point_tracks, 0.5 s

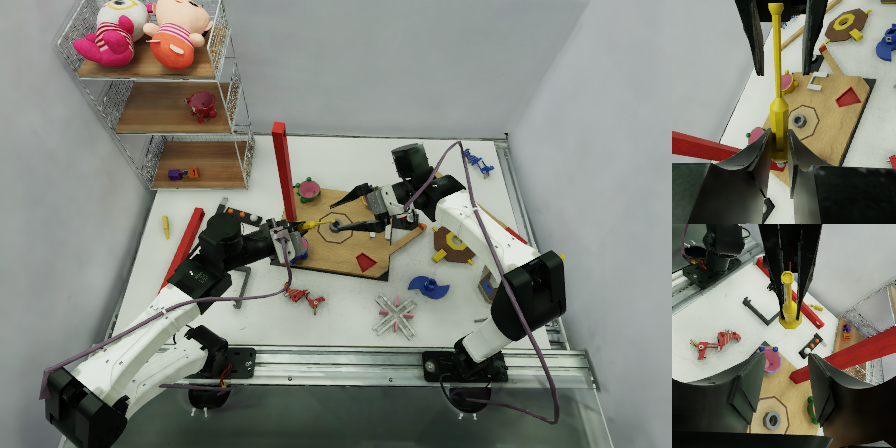R 9 -16 805, -94 33 -4, -33 -94 -8, 44. L -73 9 802, 86 -32 41, 31 95 8, 16. Camera 953, 3 -51 -86
0: (391.3, 198.7, 0.810)
1: (344.7, 230.5, 0.807)
2: (335.1, 202.8, 0.802)
10: (250.0, 246.8, 0.753)
11: (304.9, 235.8, 0.804)
12: (299.7, 220.2, 0.801)

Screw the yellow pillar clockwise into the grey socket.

0: (391.5, 197.1, 0.796)
1: (344.4, 229.9, 0.788)
2: (334.5, 201.1, 0.781)
10: (250.8, 245.2, 0.755)
11: (305.0, 229.9, 0.800)
12: (301.9, 221.0, 0.797)
